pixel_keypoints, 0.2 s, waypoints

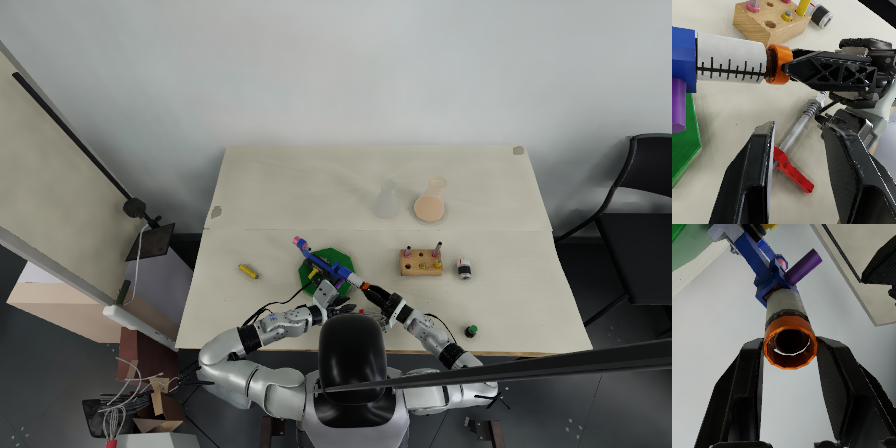R 90 182 1004, -80 -51 32, -46 19 -87, 28. L 37 212 971, 83 -13 54, 54 45 -71, 27. Camera 1053, -3 -53 -85

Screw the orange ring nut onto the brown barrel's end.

R568636498534596488531599513 L475635500520627497508609503
